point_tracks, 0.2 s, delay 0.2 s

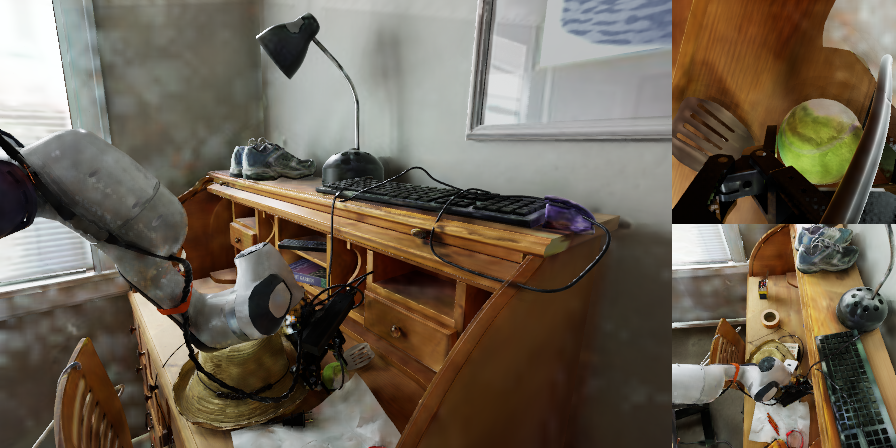R -3 331 760, 45 83 33, -52 55 -66, 66. Camera 524, 0 -98 -22
0: (308.0, 337.0, 0.720)
1: (344.6, 361.2, 0.788)
2: (323.8, 394.2, 0.731)

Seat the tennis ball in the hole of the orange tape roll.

0: (308.6, 337.8, 0.722)
1: (342.3, 366.6, 0.781)
2: (327.9, 389.5, 0.742)
